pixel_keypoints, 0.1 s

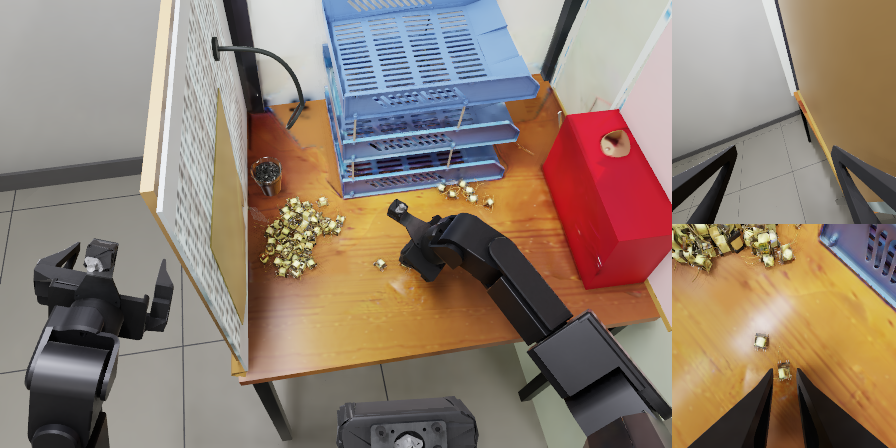R 132 58 1001, -38 21 90, 60 -69 41, 24. L -267 45 678, -3 -62 79, 95 21 21, 99. Camera 931, 0 -51 -86

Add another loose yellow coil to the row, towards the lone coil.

R595503512549536506562506509
